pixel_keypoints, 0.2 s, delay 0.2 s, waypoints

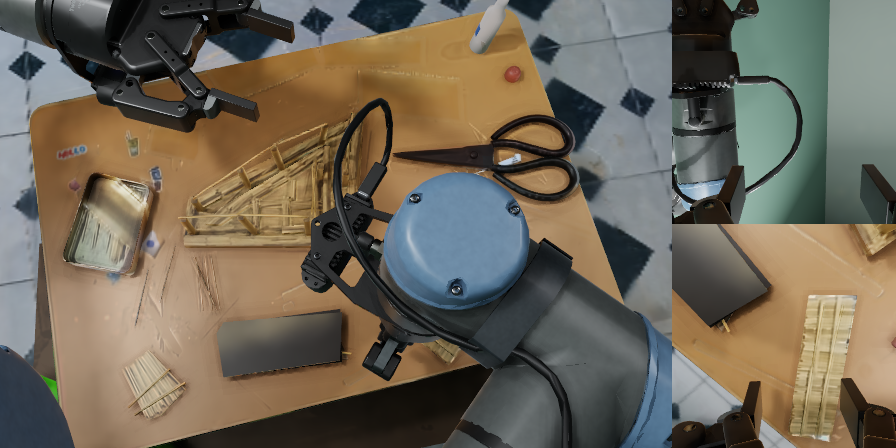R 69 94 657, 0 28 96, 51 -82 24, 49. L -51 -118 504, 94 34 -10, 35 -90 26, 67. Camera 722, 0 -28 -96

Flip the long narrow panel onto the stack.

R608614567570684557611602555 L294201497455206498414340498
